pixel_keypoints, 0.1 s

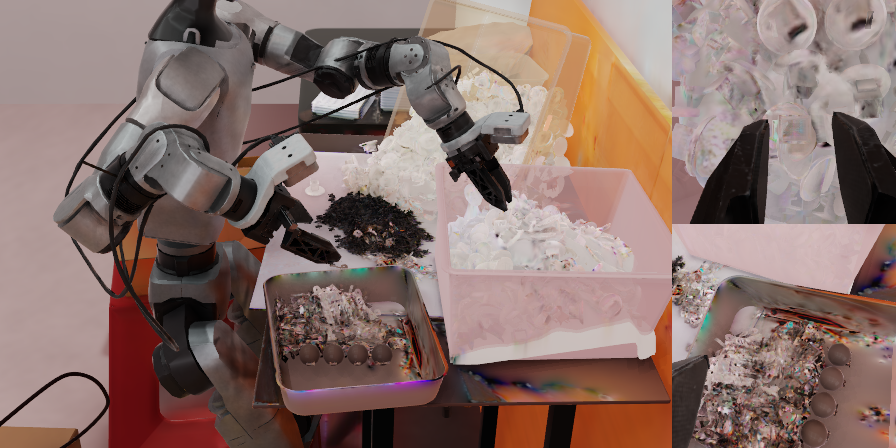R -20 13 1073, 74 35 57, 36 50 -79, 82. L 227 -32 1269, 57 81 15, -43 45 -79, 25. Camera 698, 0 -88 -48

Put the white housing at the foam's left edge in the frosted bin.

R399460500 L614328495657450492669428495
